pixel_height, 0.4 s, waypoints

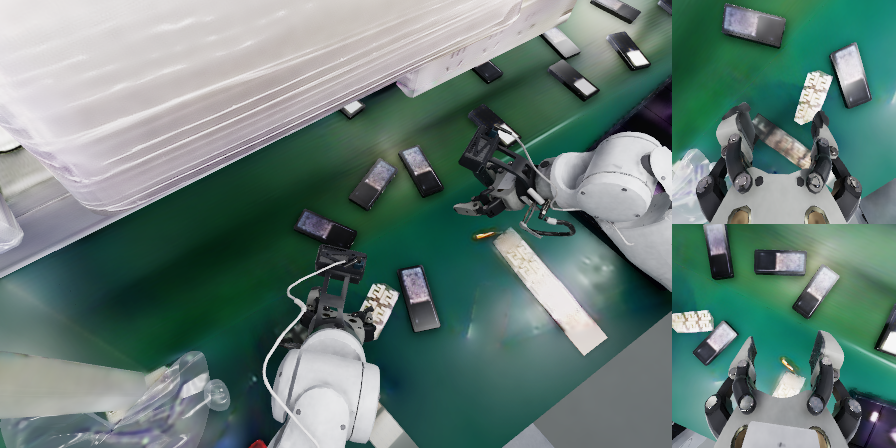R 243 628 341, -54 77 33, 53 1 85, 79. L 11 648 133, 8 84 54, 98 3 -19, 77. Camera 753, 0 92 40, 100 0 0

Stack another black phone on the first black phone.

R397205095492493484499 L280317101504524502501
